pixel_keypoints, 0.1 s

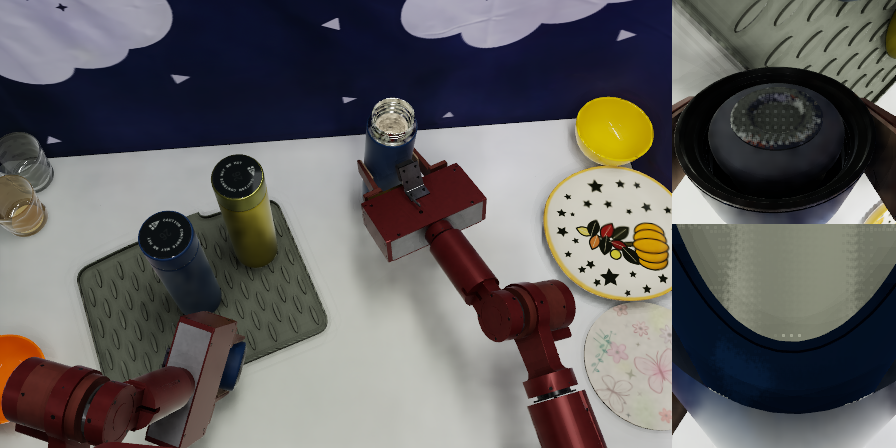R 71 -86 958, -41 -68 61, 90 -39 17, 64. L -142 180 889, 20 4 98, 28 -96 -2, 64. Camera 962, 0 -42 -91

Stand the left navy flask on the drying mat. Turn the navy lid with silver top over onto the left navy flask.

R593494500536416504564398497 L368729505421685499412734498
